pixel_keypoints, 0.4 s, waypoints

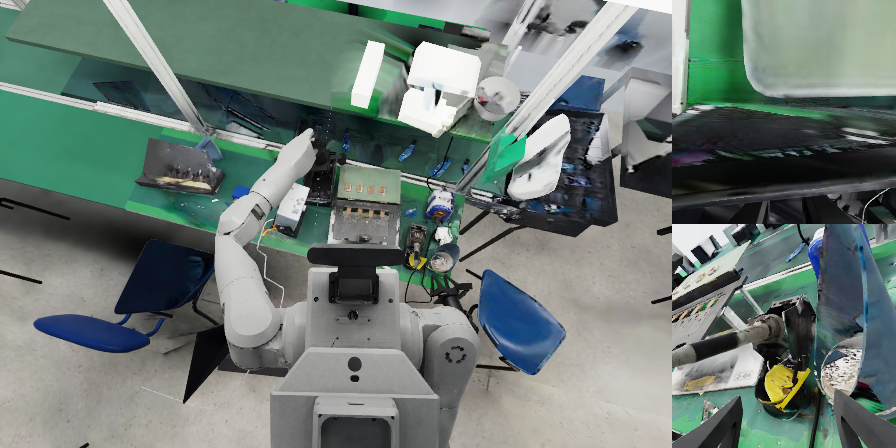R 385 200 1306, -23 -78 58, 89 6 45, 57. L -42 -218 1490, 23 44 87, -10 90 -43, 19. Camera 1436, -1 -30 -95

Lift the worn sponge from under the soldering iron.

R605625528587583539602585530 L480388467488422468489407471
